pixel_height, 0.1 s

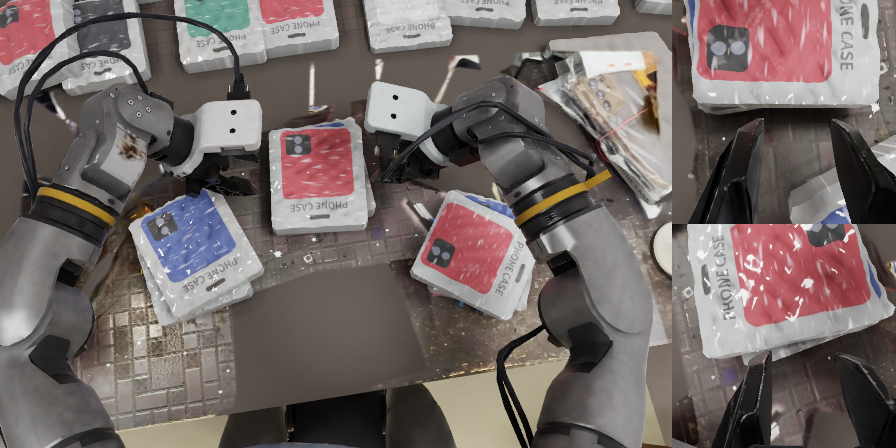R 52 600 267, -57 82 7, 15 1 99, 36. L -97 602 252, 58 81 3, 6 -1 -100, 36. Camera 674, 0 95 30, 100 0 0

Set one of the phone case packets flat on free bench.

R381167057500501499464 L251179055500499501464
